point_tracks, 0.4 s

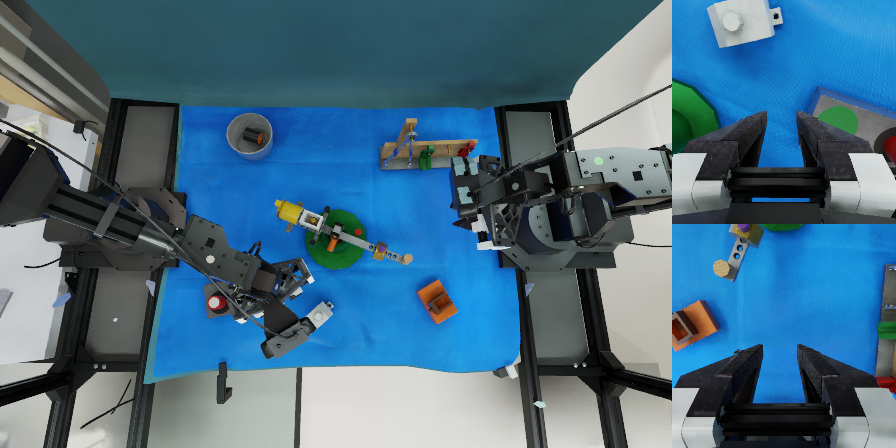R 223 -17 593, -36 23 90, -5 -97 23, 28. L -109 148 650, 11 39 92, -86 49 -10, 25. Camera 772, 2 -23 -97
0: (511.8, 194.8, 0.485)
1: (458.1, 227.6, 0.588)
2: (454.7, 202.6, 0.599)
10: (263.6, 284.0, 0.541)
11: (272.7, 302.4, 0.648)
12: (292.1, 291.0, 0.653)

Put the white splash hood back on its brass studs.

0: (511.8, 194.8, 0.484)
1: (458.2, 227.7, 0.588)
2: (454.7, 202.7, 0.599)
10: (285.3, 294.2, 0.538)
11: (293.1, 316.7, 0.641)
12: (315.2, 299.5, 0.648)
